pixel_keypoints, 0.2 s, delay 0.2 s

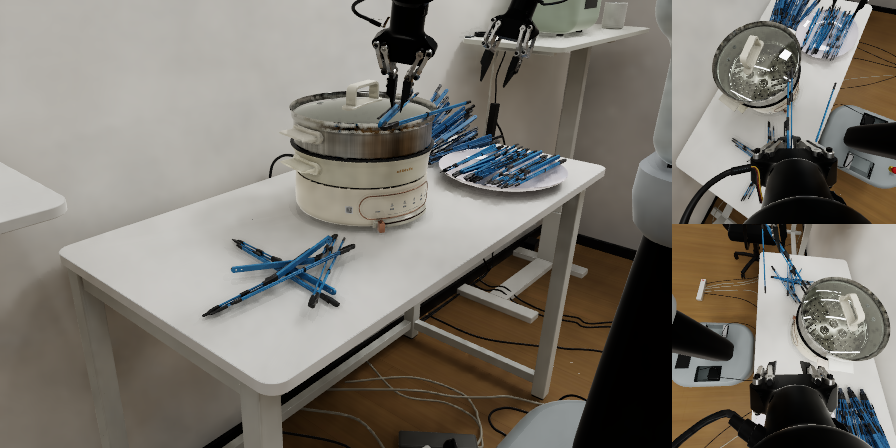R 309 -283 1172, -33 92 18, -72 -38 59, 50. L 96 -184 940, -3 74 67, 96 22 -19, 12. Camera 483, 0 -92 -40

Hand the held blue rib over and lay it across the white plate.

R673162445661265453632251450 L587196546588305542577299544
